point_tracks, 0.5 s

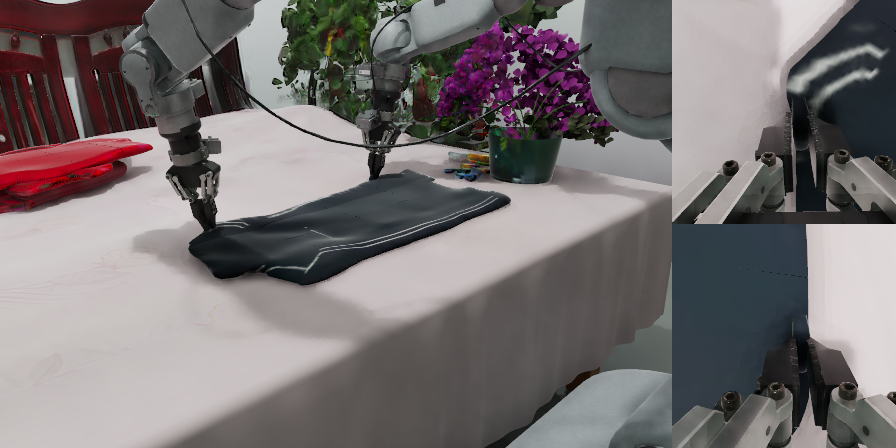R 87 -109 1373, -12 97 20, -79 -21 57, 9. L -222 3 1063, 17 88 44, 95 -2 -31, 9. Camera 381, 0 -94 -33
0: (381.5, 122.5, 1.349)
1: (379.8, 176.9, 1.365)
2: (369.1, 174.7, 1.382)
10: (190.5, 162.6, 1.010)
11: (216.6, 225.8, 1.059)
12: (201.7, 226.2, 1.068)

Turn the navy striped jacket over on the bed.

0: (378.1, 78.2, 1.294)
1: (370.7, 134.5, 1.325)
2: (363.7, 132.3, 1.336)
10: (150.4, 132.7, 0.952)
11: (189.8, 187.1, 1.031)
12: (181.7, 185.2, 1.041)
